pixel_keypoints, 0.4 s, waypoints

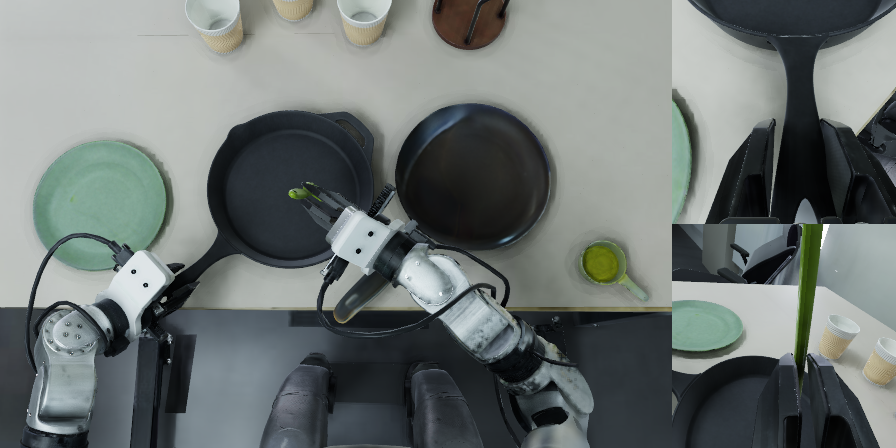R -30 -31 712, -79 -57 24, 56 -82 -11, 6. L -185 67 809, 54 -35 77, 69 71 -17, 25. Camera 865, -3 -20 -98

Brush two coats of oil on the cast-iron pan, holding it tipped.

R511525505417451502426428503 L274647500356589503346572498
